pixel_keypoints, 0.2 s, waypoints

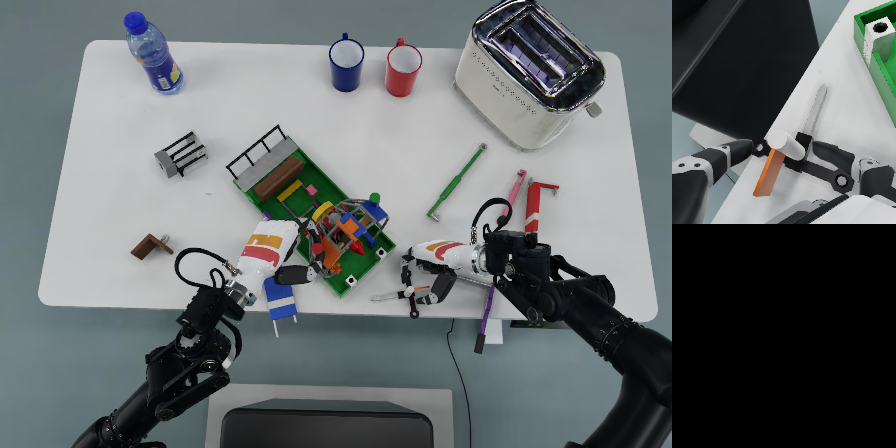R 142 123 981, -46 73 51, -50 -68 53, 42, tips -7 100 205, -9 164 210, -16 119 145, -37 123 145, -55 128 144. L -29 43 869, 78 13 61, 2 -98 18, 17, tips -16 125 183, -11 171 183, 1 134 131, 21 141 129, 39 150 128. Camera 1023, 0 -29 -96

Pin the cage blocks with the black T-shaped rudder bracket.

R610533502584620500564580503t500500500i500500500m500500500 L420527500483529498482548502t500500500i500500500
